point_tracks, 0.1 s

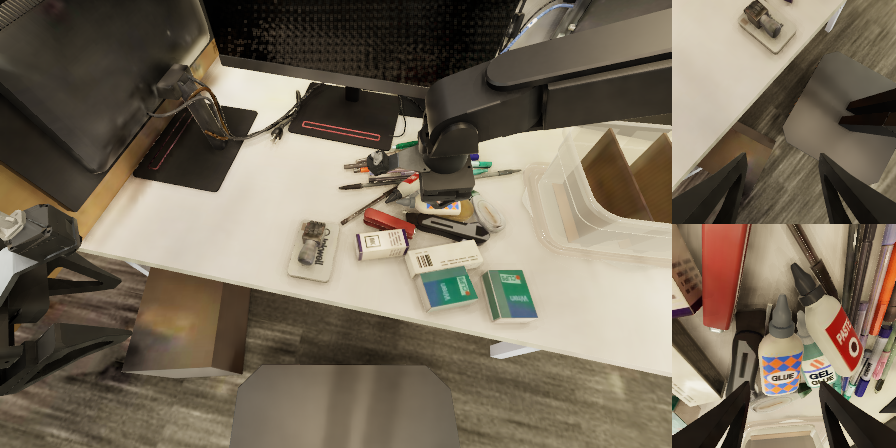R 167 -57 491, 20 40 90, 3 -92 40, 54. L -218 82 288, 43 23 88, 49 75 -44, 56. Base. Camera 461, 0 -50 -87
0: (447.7, 142.5, 0.383)
1: (440.2, 209.6, 0.476)
2: (435.3, 170.3, 0.505)
10: (-102.5, 312.8, 0.183)
11: (117.1, 345.8, 0.271)
12: (104.3, 276.2, 0.305)
base: (0.000, 0.000, 0.000)

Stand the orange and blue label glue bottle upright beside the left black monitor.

0: (446.6, 144.2, 0.385)
1: (439.6, 211.3, 0.477)
2: (434.6, 171.2, 0.507)
10: (-102.1, 312.8, 0.183)
11: (117.3, 346.4, 0.271)
12: (104.4, 275.9, 0.305)
